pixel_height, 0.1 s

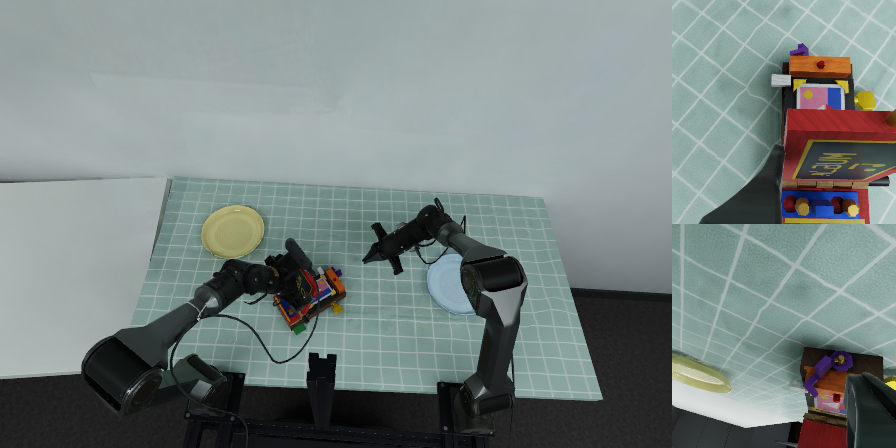R 113 948 476, -63 77 -10, 41 22 -89, 0. L -62 878 372, 44 85 29, 55 0 -83, 86. Camera 1025, 2 85 53, 100 -3 0

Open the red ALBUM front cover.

R368260077 L297288138497500502497
